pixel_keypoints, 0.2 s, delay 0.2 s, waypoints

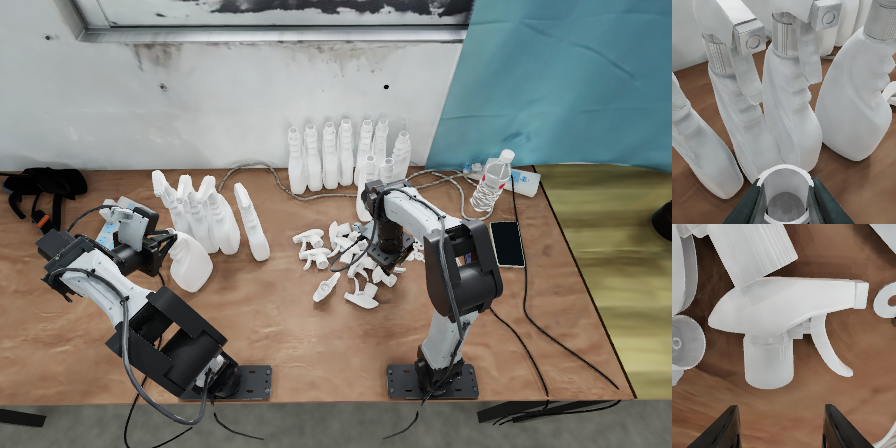R 140 106 916, 14 66 74, 74 -57 37, 40. L -363 26 789, 38 -40 83, 90 37 -24, 20. Camera 899, 1 -55 -84

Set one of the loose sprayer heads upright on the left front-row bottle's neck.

R552521507545578505564554507 L286560499338521501331516495
